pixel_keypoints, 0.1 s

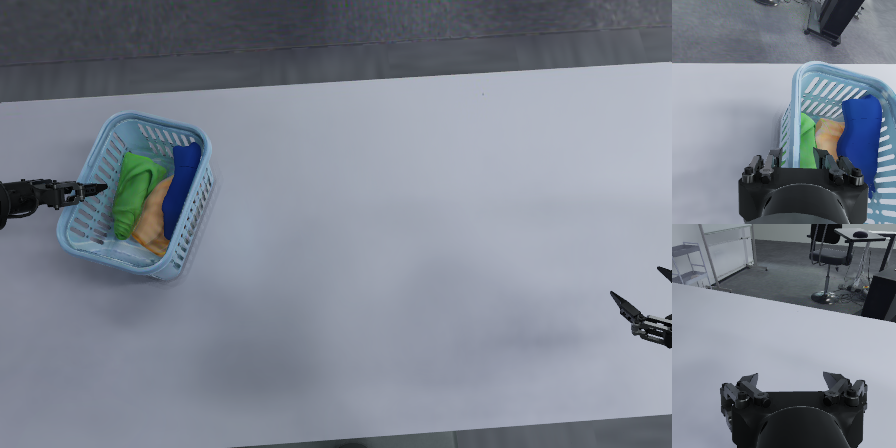R 474 91 860, -35 -53 77, 90 -42 13, 89. L -431 -67 969, 45 -19 88, 89 10 -43, 45. Camera 1025, 0 -32 -95

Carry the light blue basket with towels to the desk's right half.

L203457514269443523261442503
